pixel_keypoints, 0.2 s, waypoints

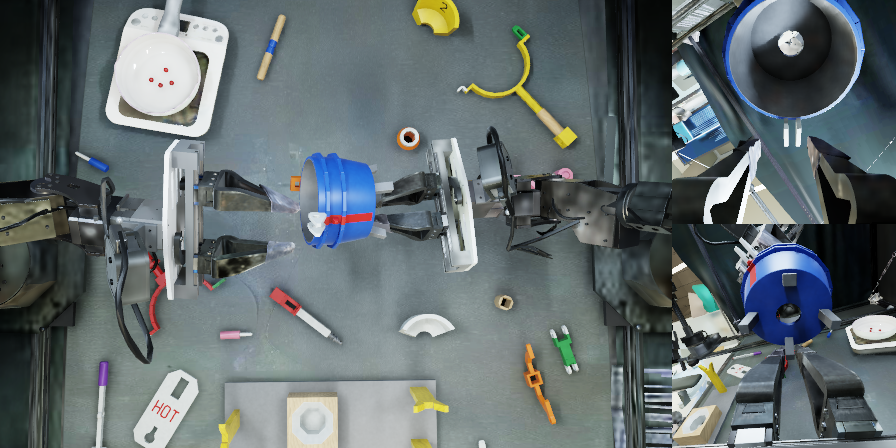R 36 -12 647, -99 6 -12, -10 -94 32, 9. L -48 3 543, 99 11 3, 11 -90 -42, 35. Camera 849, 0 -7 -100

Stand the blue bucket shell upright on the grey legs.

R634477502533498505532473500 L328482497456467499453538496
